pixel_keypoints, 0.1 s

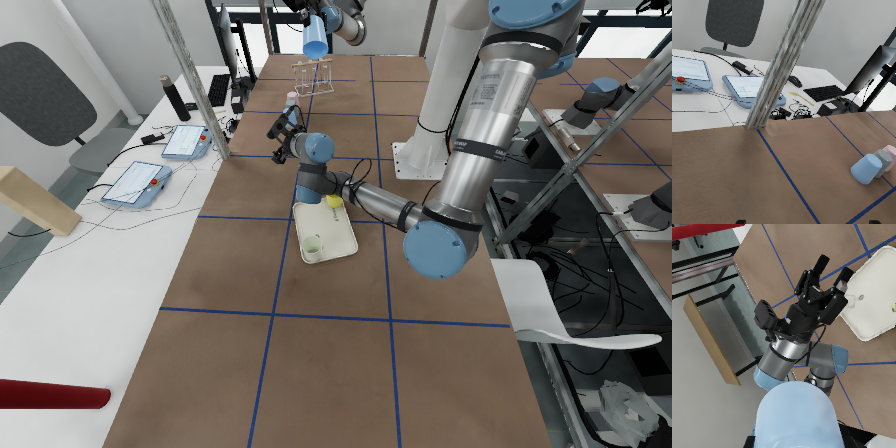R -66 -568 778, 9 99 -5, 49 0 87, 65. L -195 -290 948, -50 -29 81, 57 -82 6, 87. Camera 914, -1 -58 -82

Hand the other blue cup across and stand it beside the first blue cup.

R474157500473207523481221479 L457413509455404528440444506
